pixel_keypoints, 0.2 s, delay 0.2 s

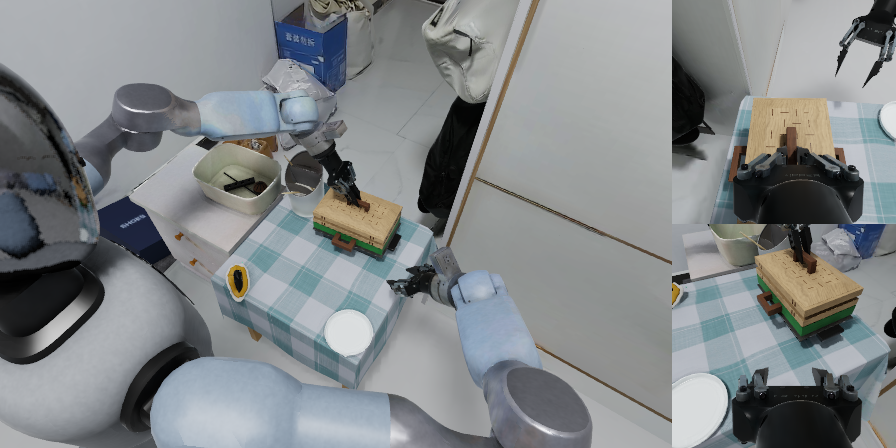R 158 132 1050, -38 0 92, 83 -44 34, 61. L 62 -58 1138, 51 72 47, -46 69 -55, 14. Camera 1001, 0 -62 -78

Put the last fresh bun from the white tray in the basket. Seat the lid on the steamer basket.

R589587500548590499575565501 L500422508521475511524468504
